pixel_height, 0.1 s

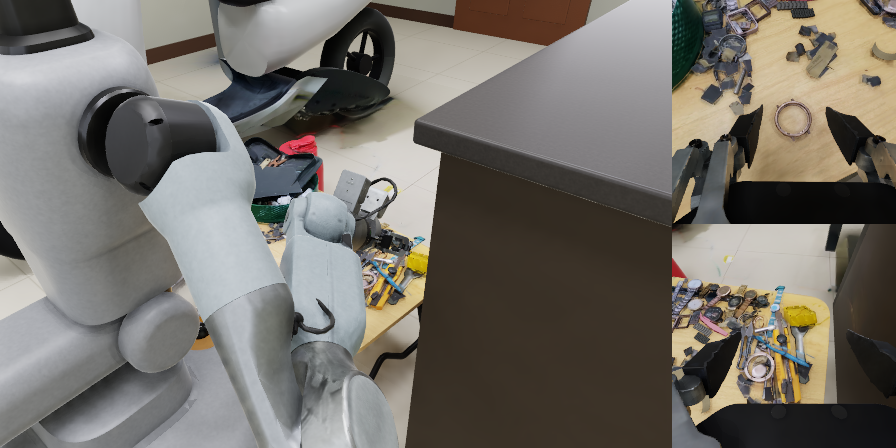R 100 595 829, 43 58 70, 84 2 -54, 92. L -190 703 952, 60 76 24, 38 0 -93, 59. Camera 752, 0 56 83, 100 0 0

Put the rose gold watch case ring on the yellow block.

L255245047500501501499
